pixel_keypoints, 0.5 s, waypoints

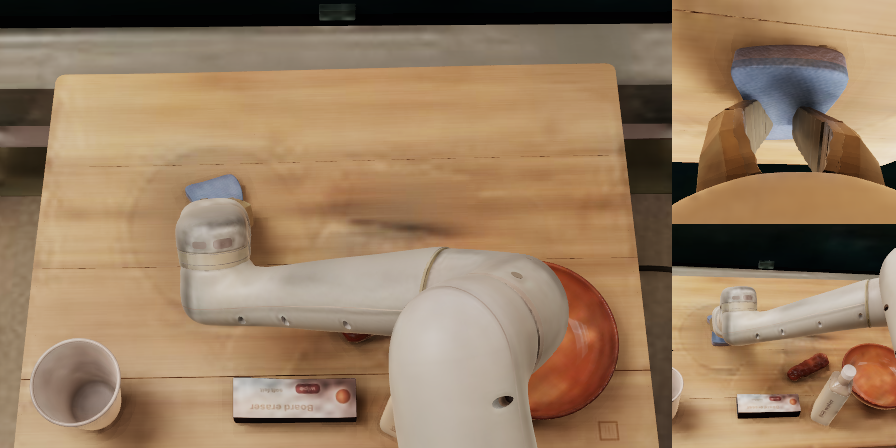R -159 -17 1426, -11 -23 97, -99 14 -8, 64. Camera 1326, 0 -39 -92

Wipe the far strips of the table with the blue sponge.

R500514503528482501471483506
